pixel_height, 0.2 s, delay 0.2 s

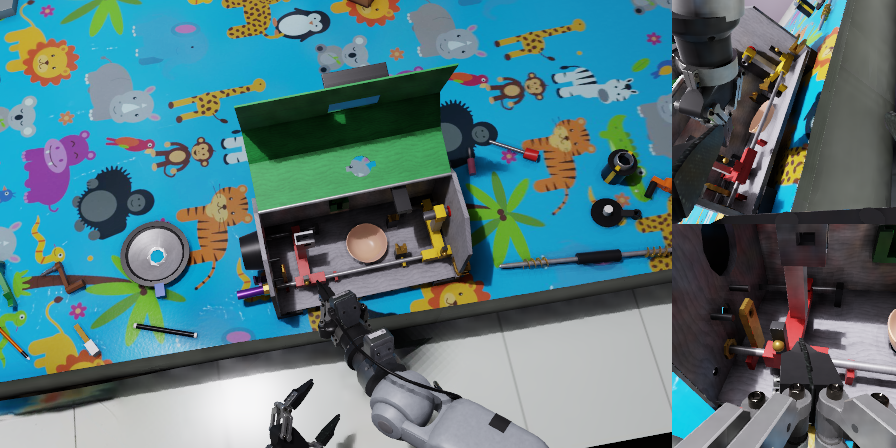R -31 1285 372, -43 48 77, 90 12 42, 0. L -16 1300 175, 61 11 78, 43 78 -45, 99. Camera 1605, 0 93 36, 100 0 0

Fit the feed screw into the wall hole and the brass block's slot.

R343293336499490495540 L327397306500500500501
